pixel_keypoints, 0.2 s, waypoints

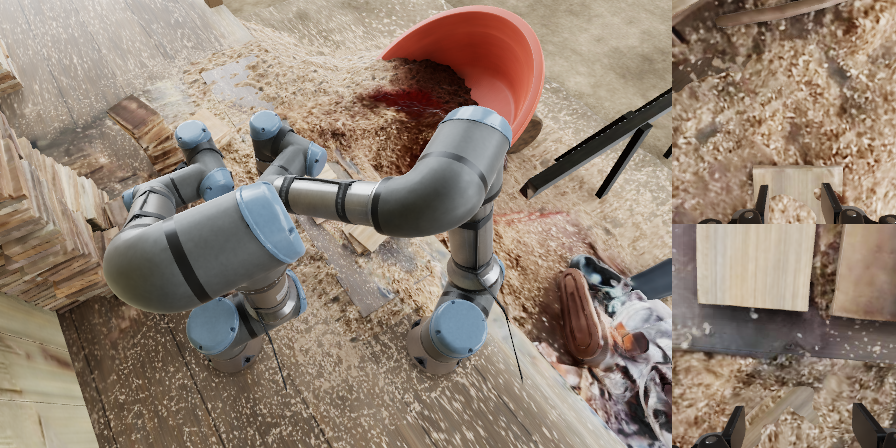R -180 -78 1096, -5 50 87, 62 69 -36, 78. L -323 -54 1080, 1 48 87, 11 -87 48, 42. Camera 984, 2 -48 -88

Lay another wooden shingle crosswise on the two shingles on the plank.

R439428502433447504453481500 L381441503397461504390491500
